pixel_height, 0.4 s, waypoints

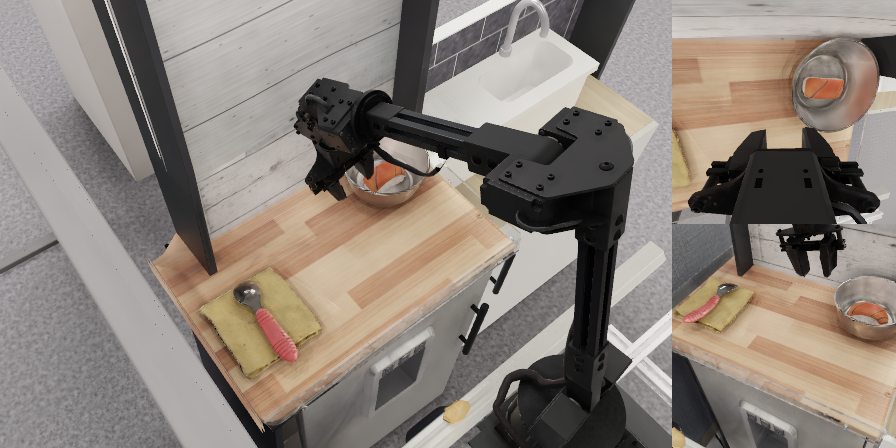R 17 605 483, 20 97 17, 78 -26 57, 32. Camera 707, 0 83 56, 100 0 0

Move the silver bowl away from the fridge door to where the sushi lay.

R344187108497498499501
